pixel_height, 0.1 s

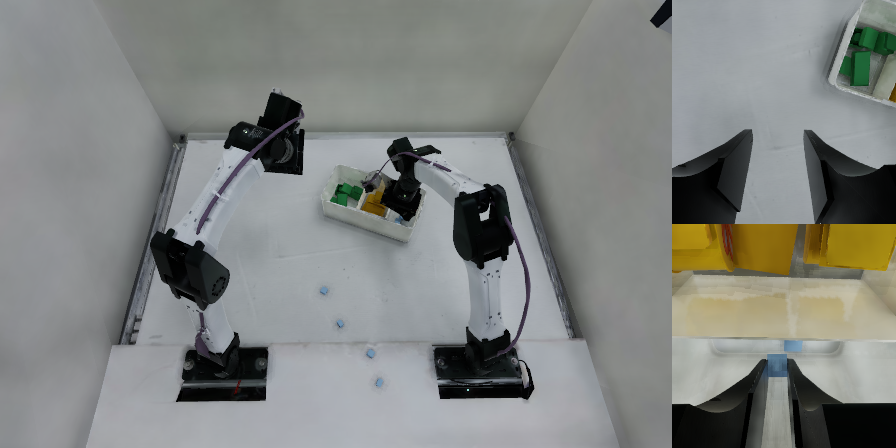R 202 916 587, -13 99 6, 33 -2 95, 14. L -125 699 586, 0 77 64, 100 5 -7, 44. Camera 963, 0 86 52, 100 0 0

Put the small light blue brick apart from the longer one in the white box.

R403218034499500499486 L285166264500500500501
